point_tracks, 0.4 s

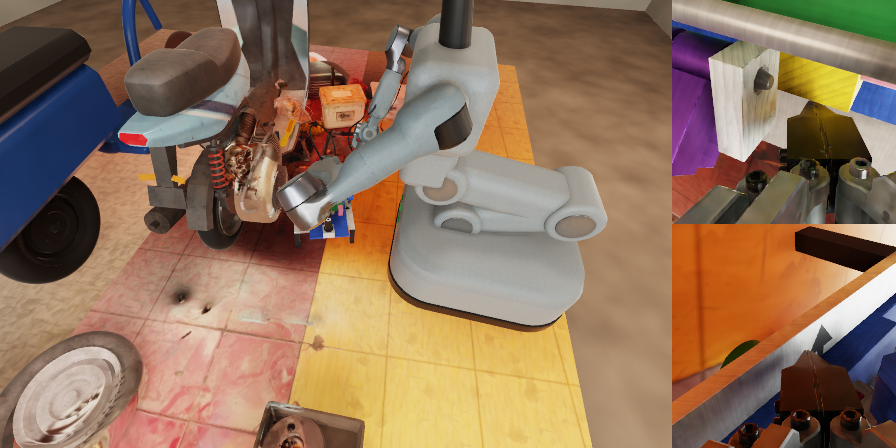R 56 -95 1410, -27 96 5, 7 7 -99, 0. L -97 -82 1359, -26 30 92, 18 95 -26, 0. Camera 1126, 0 -65 -76
0: (357.3, 173.6, 1.404)
1: (349.2, 201.3, 1.420)
2: (349.7, 201.3, 1.400)
10: (318.1, 192.2, 1.249)
11: (312.3, 206.1, 1.357)
12: (311.5, 201.4, 1.362)

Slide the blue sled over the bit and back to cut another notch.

10: (317.6, 187.1, 1.224)
11: (312.5, 202.7, 1.330)
12: (311.7, 198.0, 1.336)
